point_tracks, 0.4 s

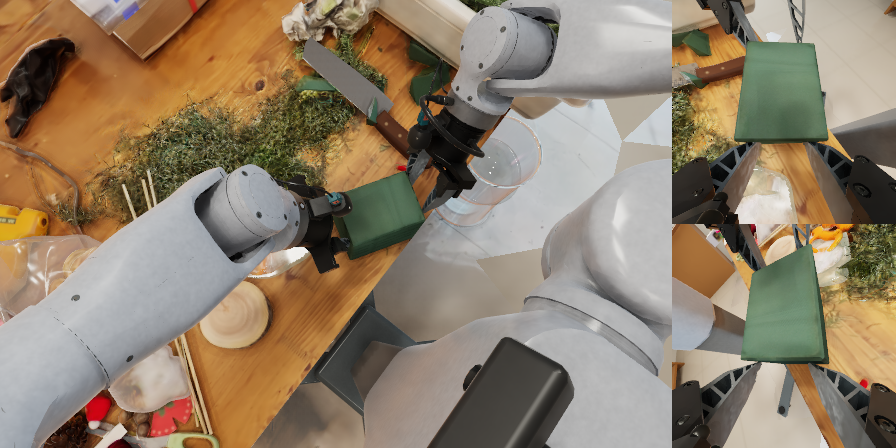R 129 -44 698, -34 69 63, -31 -72 62, 53. L 3 5 690, 46 3 89, 36 91 -22, 49. Camera 765, 1 -23 -97
0: (456.6, 134.3, 0.622)
1: (427.6, 212.6, 0.675)
2: (407.8, 181.0, 0.721)
10: (297.1, 224.7, 0.583)
11: (346.1, 247.5, 0.682)
12: (330.3, 207.4, 0.698)

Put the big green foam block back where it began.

0: (468.3, 129.8, 0.619)
1: (438.3, 208.8, 0.672)
2: (417.8, 177.6, 0.718)
10: (285.8, 228.0, 0.578)
11: (337.4, 252.3, 0.677)
12: (320.8, 208.6, 0.693)
